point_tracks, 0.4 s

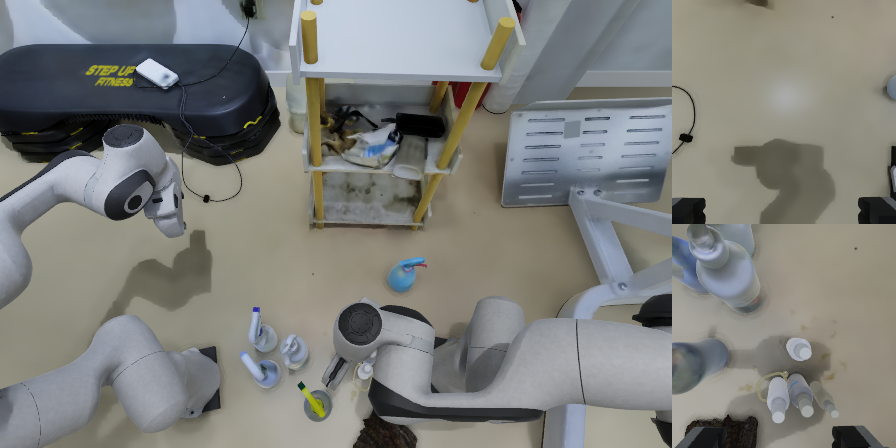R 37 288 835, -1 45 89, 55 -74 38, 52. L -397 -36 920, -1 46 89, 25 86 -44, 78. Camera 1148, 1 -46 -89
0: (354.9, 339.7, 0.728)
1: (343.6, 362.0, 0.821)
2: (360.2, 334.7, 0.849)
10: (160.7, 183.8, 0.814)
11: (181.8, 226.5, 0.899)
12: (179.5, 194.2, 0.942)

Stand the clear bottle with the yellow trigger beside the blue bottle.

0: (321.6, 388.4, 0.697)
1: (311.1, 404.3, 0.792)
2: (334.9, 378.4, 0.816)
10: (160.6, 183.8, 0.814)
11: (181.8, 226.5, 0.899)
12: (179.4, 194.2, 0.942)
